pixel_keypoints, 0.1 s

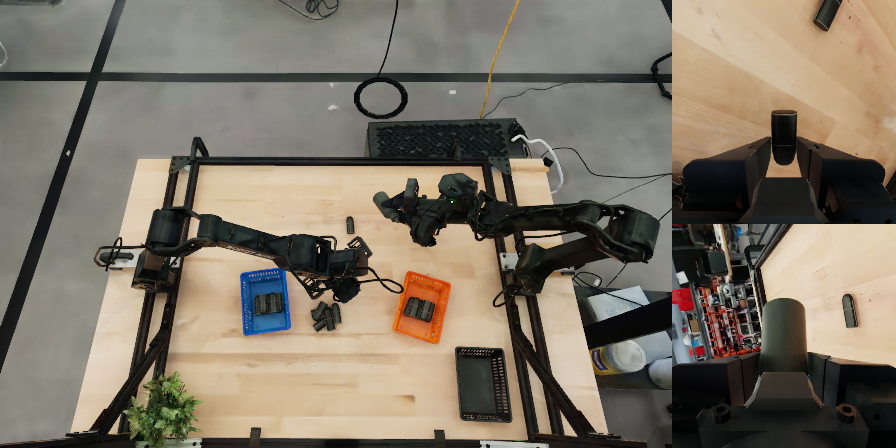R 126 -35 981, -90 -4 44, 35 54 76, 38. L 29 113 1011, 40 15 90, 75 -62 -23, 20. Camera 1031, 0 -41 -91

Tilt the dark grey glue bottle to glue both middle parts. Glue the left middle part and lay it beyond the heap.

R606479492556474515558482483 L493564499513569506507577498
